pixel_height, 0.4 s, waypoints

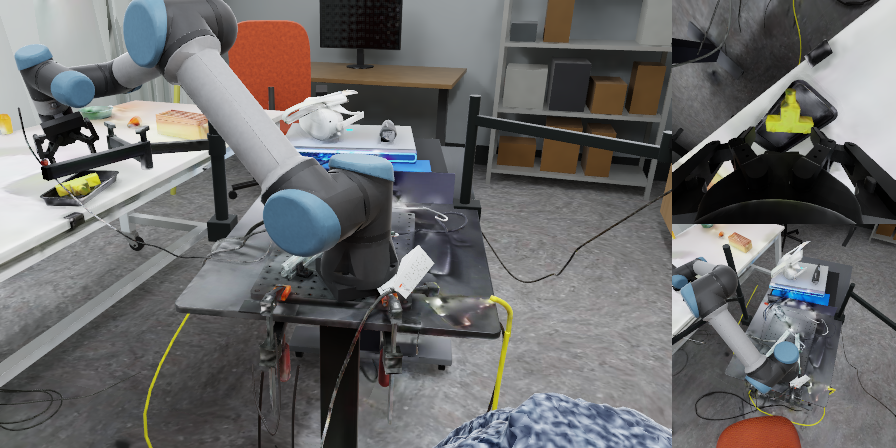R -672 424 1431, 1 94 35, -82 21 -53, 85. Camera 534, 0 39 92, 100 0 0

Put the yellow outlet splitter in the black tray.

R074153128500500500501
